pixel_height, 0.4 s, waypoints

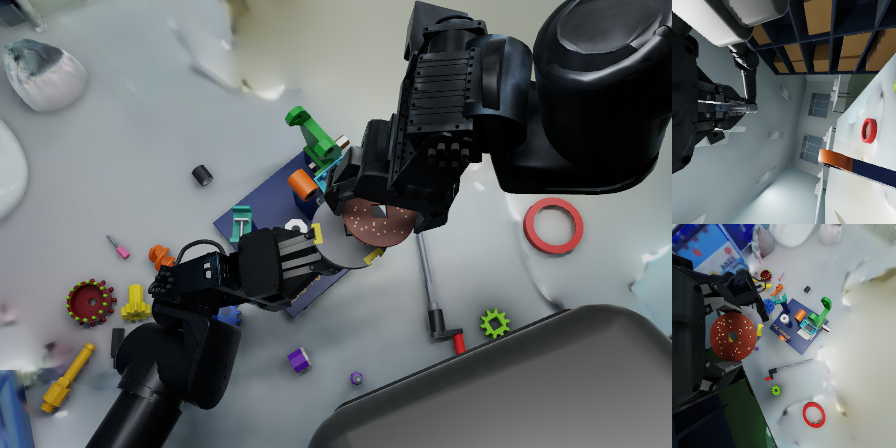R 44 539 151, -16 98 -13, 97 13 -20, 77. L 8 621 134, 92 -35 20, -17 12 98, 11. Camera 907, 0 97 25, 100 0 0

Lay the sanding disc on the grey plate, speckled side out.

R364219357499493502475 L343246286500500500489
